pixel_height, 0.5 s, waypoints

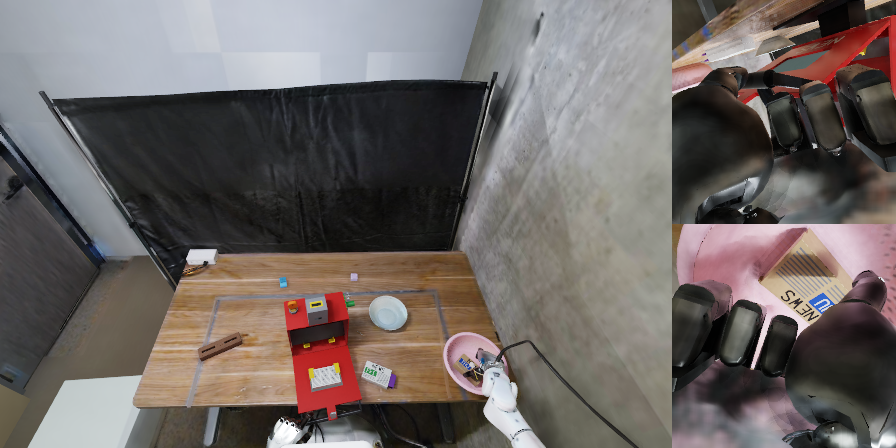R 541 1277 488, -18 98 13, -72 -4 -69, 85, tips -8 -110 247, -8 -211 247, 13 -140 144, 30 -147 140, 45 -146 122. L -72 1268 304, 63 53 57, -7 -69 72, 13, tips -36 147 235, -37 168 234, -17 145 148, 0 151 137, 18 158 128. Camera 1340, 0 71 71, 100 -1 0

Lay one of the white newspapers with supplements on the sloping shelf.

R476359136495494495502t500500500i500500500 L312421073501499500487t500500500i500500500r500500500l500500500
